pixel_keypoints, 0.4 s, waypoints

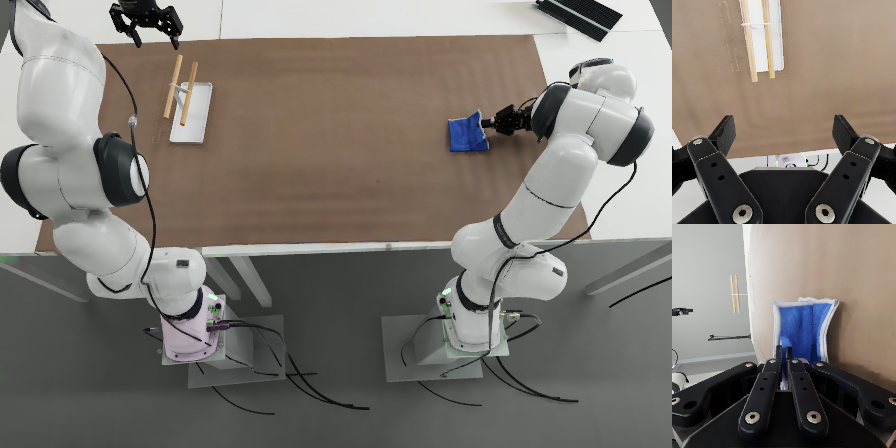R 461 -309 1344, -96 6 29, 29 40 87, 6. L -429 -429 1053, 1 45 89, 100 7 -5, 89. Camera 1167, 0 -40 -91

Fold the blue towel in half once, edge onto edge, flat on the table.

R709342491666340480665358502
